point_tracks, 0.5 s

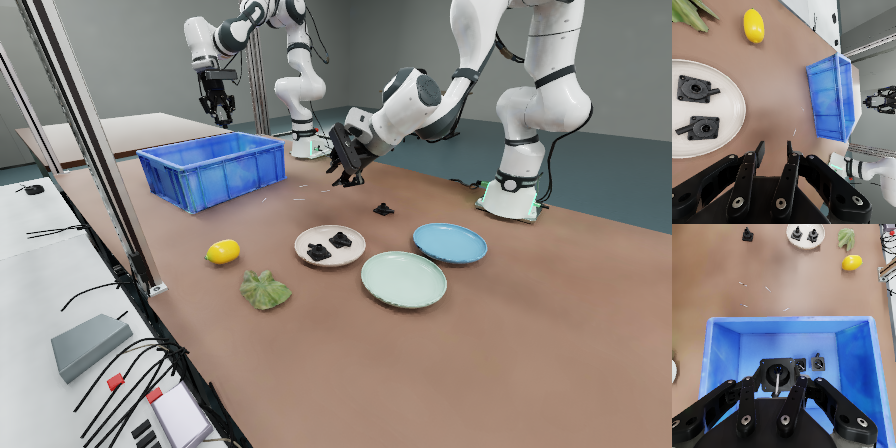R -445 -407 1153, 19 94 30, -61 35 -71, 54. L -7 -136 841, -54 37 76, -40 -91 15, 40. Camera 479, 0 -87 -49
0: (214.5, 89.1, 1.117)
1: (232.1, 120.6, 1.179)
2: (215.6, 122.4, 1.126)
10: (358.4, 154.5, 0.750)
11: (329.5, 168.1, 0.846)
12: (337.6, 186.2, 0.837)

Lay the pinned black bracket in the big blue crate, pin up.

0: (208.2, 93.9, 1.155)
1: (219.7, 124.7, 1.218)
2: (212.4, 126.0, 1.195)
10: (355.6, 152.2, 0.742)
11: (331.5, 175.0, 0.839)
12: (341.2, 190.9, 0.818)
